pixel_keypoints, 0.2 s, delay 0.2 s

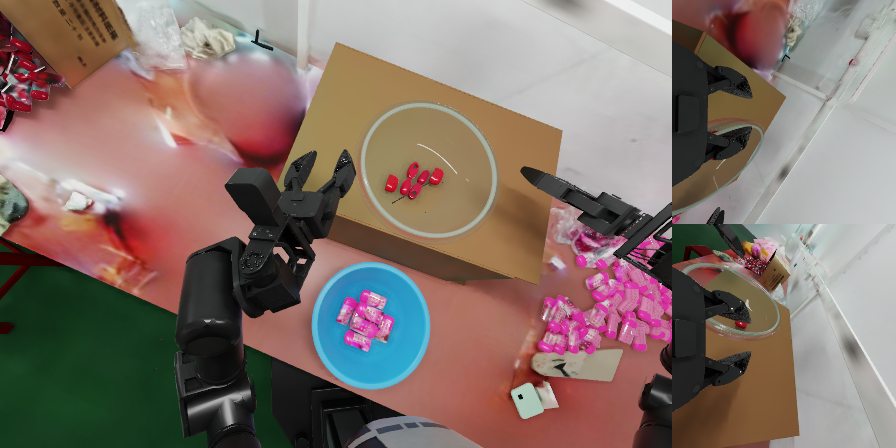R 373 -98 559, -49 -60 63, 78 2 62, 56. L -12 -123 516, 29 -79 54, 92 6 -39, 55. Camera 910, 14 -20 -97

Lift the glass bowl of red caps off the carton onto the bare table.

R758473493684418505698427497 L478470497521392500480396504
